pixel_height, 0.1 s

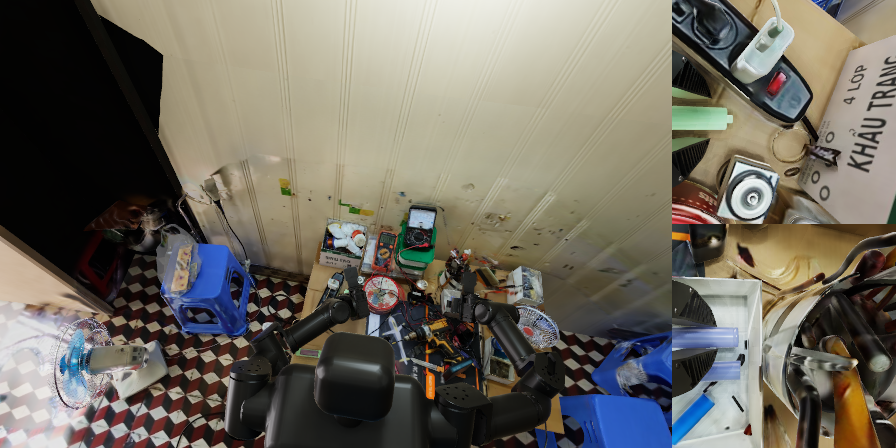R 510 1393 527, 6 91 40, 99 0 -15, 18. L 87 1412 567, -11 88 46, 97 1 23, 33. Camera 1435, 2 84 55, 100 -3 0

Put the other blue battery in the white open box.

R453305038500500500482 L349296020500500500499
